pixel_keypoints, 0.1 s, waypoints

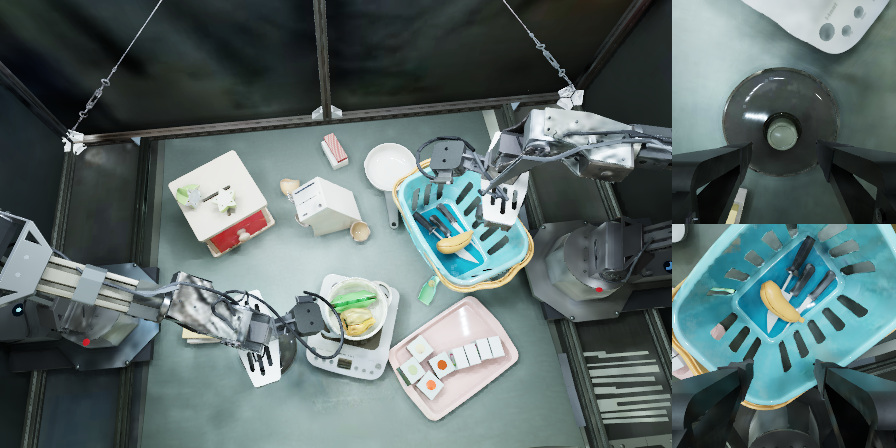R 258 -29 736, 1 37 93, 26 -90 35, 44. L -131 222 794, 4 38 92, 31 87 -38, 47. Camera 878, -2 -38 -93

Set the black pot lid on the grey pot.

R678424501648502499653448502 L416665507433705507425656504
